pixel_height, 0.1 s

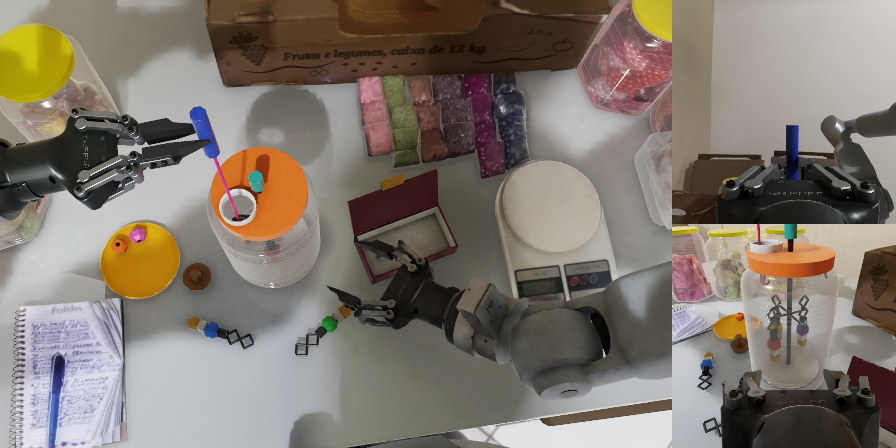R 13 863 237, -75 47 46, 53 0 85, 69. L -125 550 273, 98 -11 17, 17 -2 -99, 13. Camera 980, 0 95 33, 100 0 0

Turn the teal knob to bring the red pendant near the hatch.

R346266117500500500501 L198134437501500500487
